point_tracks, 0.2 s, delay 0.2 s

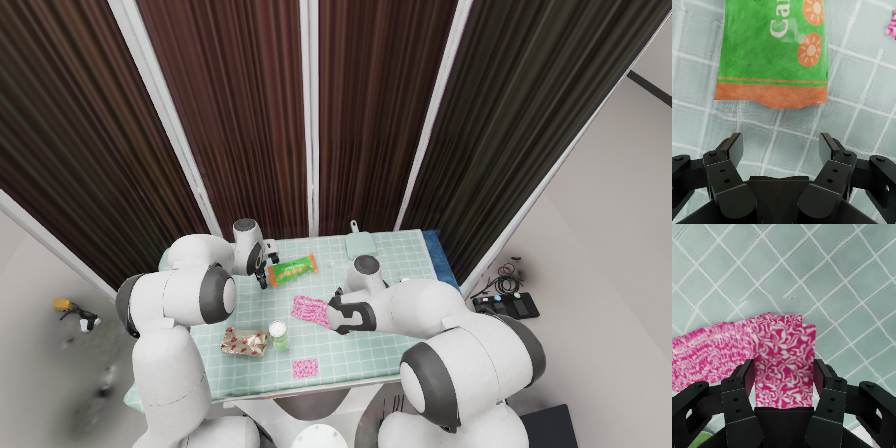R 51 303 1111, -10 60 80, 82 50 -27, 52. L -296 217 1265, -1 66 75, 41 69 -60, 68. Camera 1161, 2 -64 -77
0: (355.6, 296.6, 1.016)
1: (341.9, 305.0, 1.121)
2: (359.4, 316.9, 1.101)
10: (256.2, 261.5, 1.175)
11: (264.5, 287.8, 1.239)
12: (258.6, 270.1, 1.292)

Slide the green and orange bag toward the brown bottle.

0: (361.4, 287.2, 0.987)
1: (346.8, 297.1, 1.092)
2: (364.8, 309.1, 1.072)
10: (257.1, 262.9, 1.185)
11: (265.3, 288.8, 1.249)
12: (259.4, 271.2, 1.302)
